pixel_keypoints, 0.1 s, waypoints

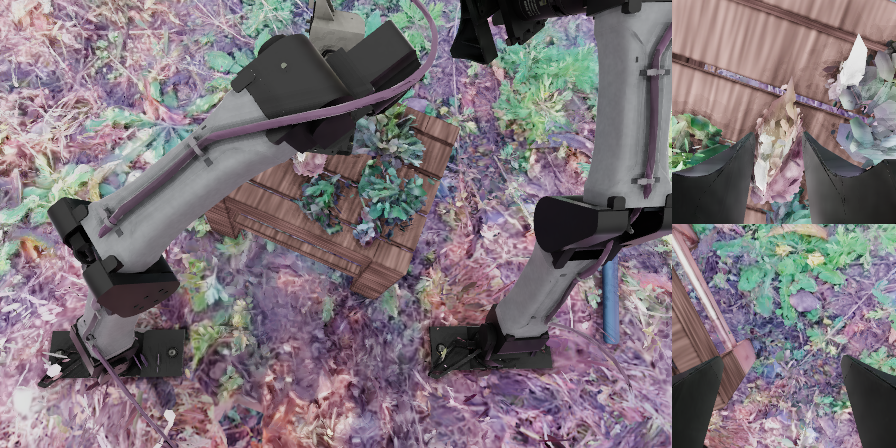R 193 -262 667, -54 -22 81, 73 -62 31, 87. L -29 -122 649, -8 -30 95, 99 11 11, 35. Camera 850, 6 -27 -96

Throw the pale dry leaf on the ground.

R721197501614244498666183501 L481379487487358485472356492
